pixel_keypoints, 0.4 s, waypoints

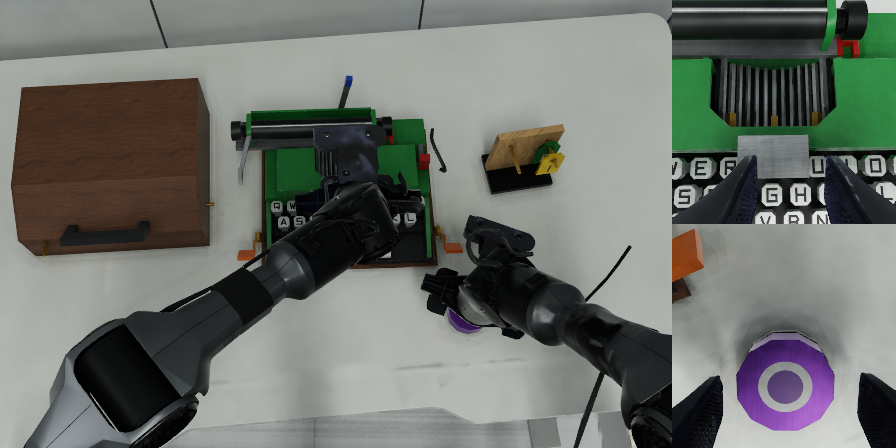R 176 106 931, 6 22 97, 94 32 -13, 70. L 26 -42 914, 1 -19 98, 100 -4 -2, 33. Camera 946, 0 -37 -93

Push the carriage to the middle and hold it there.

R648601493601602494672639493 L545404500553357490536355490
